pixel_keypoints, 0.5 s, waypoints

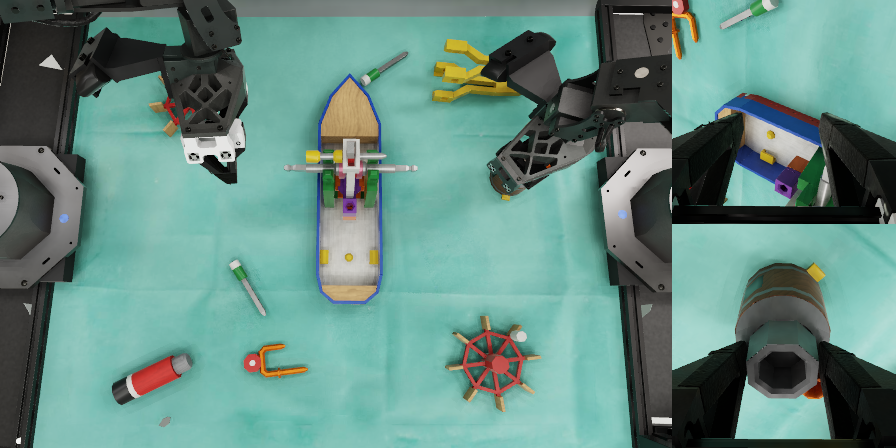R 260 -82 639, 1 19 98, 83 -54 10, 36. L -127 -76 551, -1 66 75, -9 -75 65, 43. Camera 687, -1 -19 -98

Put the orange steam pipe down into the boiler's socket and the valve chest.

R741350457683416466708391464 L334331554396435521389486502
